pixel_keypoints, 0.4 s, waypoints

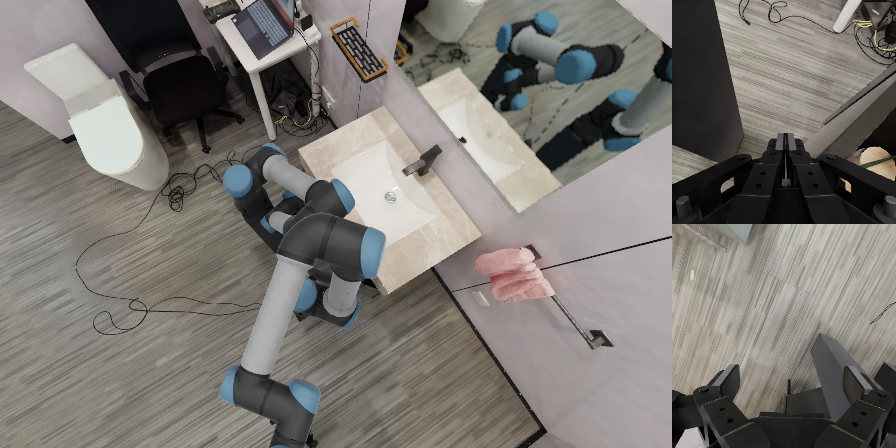R -116 587 911, 0 30 95, -81 -56 18, 85. L -195 -89 1626, -32 -20 92, 66 -75 7, 2. Camera 1848, 0 -30 -96

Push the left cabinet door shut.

R455819500476816499446778501 L472489504474475501472476503
